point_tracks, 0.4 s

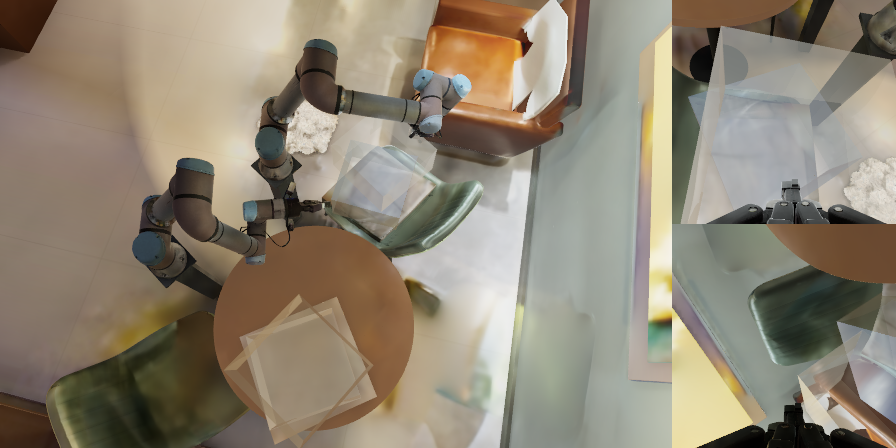R -33 -77 1712, 96 -10 25, -27 -23 93, 1. L 311 -362 1786, -41 40 81, -67 -74 3, 0. Camera 1799, 0 -30 -95
0: (297.2, 207.1, 1.681)
1: (328.2, 204.7, 1.702)
2: (326.9, 203.7, 1.721)
10: (430.0, 116.8, 1.688)
11: (410.9, 132.9, 1.786)
12: (414.2, 136.5, 1.786)

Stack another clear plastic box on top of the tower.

0: (319.0, 175.0, 1.731)
1: (346.7, 175.6, 1.780)
2: (344.2, 174.5, 1.797)
10: (435.4, 96.0, 1.752)
11: (417.6, 112.5, 1.853)
12: (420.8, 116.0, 1.852)
